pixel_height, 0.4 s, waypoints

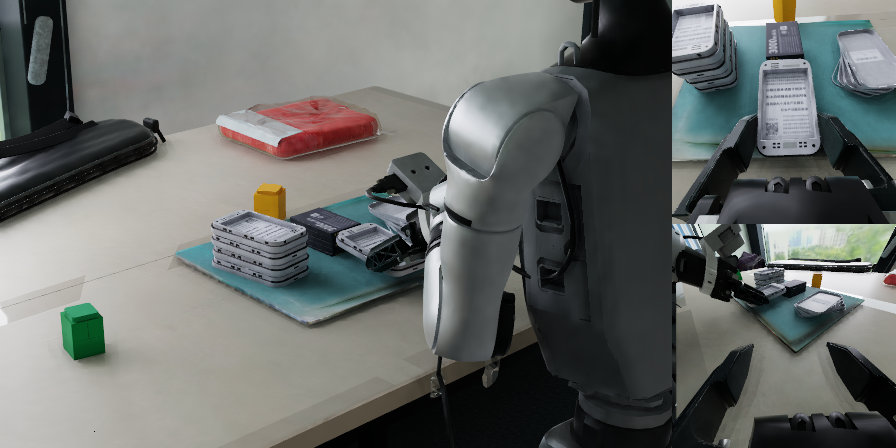R 237 515 1304, -97 23 -6, -5 5 100, 82. L 66 523 1230, -53 59 61, 76 1 65, 60. Camera 550, 0 37 93, 100 0 0

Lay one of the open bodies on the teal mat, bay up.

R541225034 L397264017490501494489
